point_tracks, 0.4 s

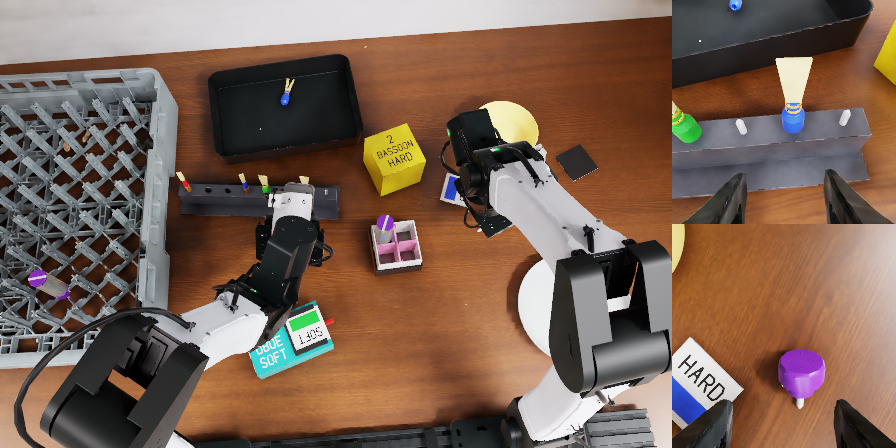R 257 -27 912, 33 14 94, 47 84 -29, 49. L -62 -17 909, 9 -59 81, 99 10 -4, 37. Camera 915, -1 -36 -93
0: (487.6, 193.9, 0.800)
1: (481.6, 190.4, 0.922)
2: (504.7, 225.2, 0.902)
10: (286.0, 261.0, 0.812)
11: (315.5, 215.6, 0.907)
12: (280.5, 212.2, 0.910)

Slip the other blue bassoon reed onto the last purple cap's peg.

0: (485.0, 200.6, 0.807)
1: (481.5, 198.6, 0.929)
2: (505.1, 232.2, 0.907)
10: (288.2, 254.7, 0.811)
11: (318.5, 209.8, 0.905)
12: (284.1, 205.9, 0.908)
